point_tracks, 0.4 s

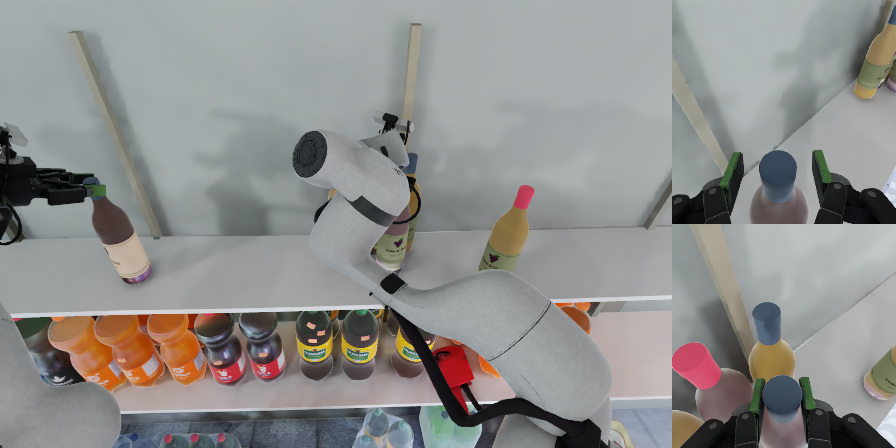R 140 -99 802, 52 0 85, 79 37 -49, 29. L -517 -85 774, 64 -12 76, 73 42 -54, 60. Camera 710, -1 -77 -64
0: (375.8, 173.0, 0.700)
1: (389.4, 176.1, 0.814)
2: (408.7, 183.0, 0.790)
10: (23.0, 186.5, 0.683)
11: (102.4, 191.2, 0.752)
12: (89.0, 177.9, 0.796)

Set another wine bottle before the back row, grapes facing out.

0: (373.4, 174.8, 0.707)
1: (393.4, 179.1, 0.813)
2: (401.1, 182.0, 0.804)
10: (22.6, 187.4, 0.683)
11: (102.0, 193.6, 0.754)
12: (88.6, 179.4, 0.797)
